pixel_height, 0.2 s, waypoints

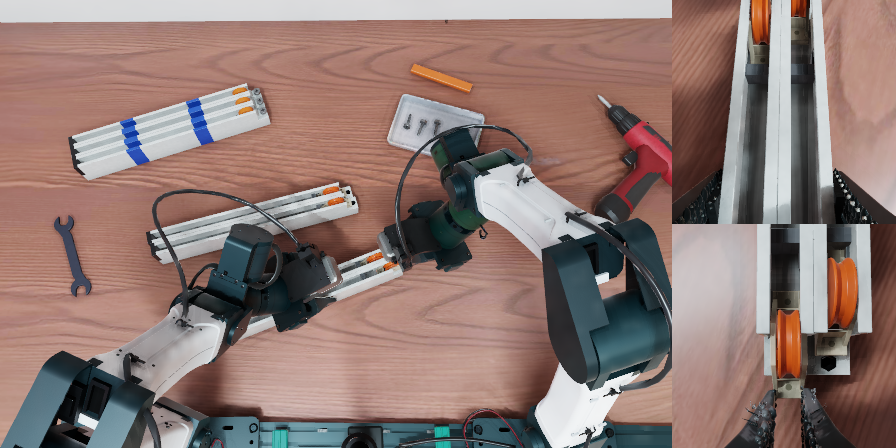R 86 860 254, -46 87 -20, -38 1 92, 13. L -54 858 208, 66 70 26, 36 0 -93, 42. Camera 900, -4 94 34, 100 4 0

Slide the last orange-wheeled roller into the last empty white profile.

R403262040500502501487 L323287041500501500458
